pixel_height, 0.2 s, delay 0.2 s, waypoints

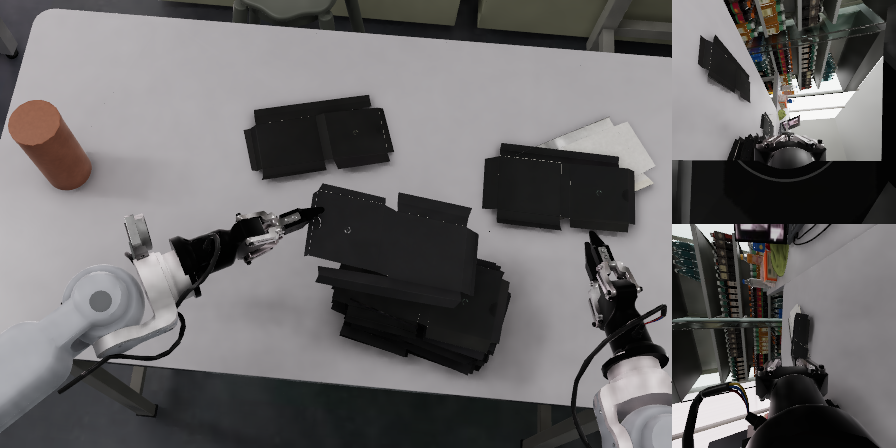R 347 1008 366, -12 29 95, 2 96 -28, 25. L -23 940 385, 90 12 42, 14 -99 -3, 1. Camera 1117, 0 93 36, 100 0 0

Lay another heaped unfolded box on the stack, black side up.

R619239088502498499501 L312213173500514500499
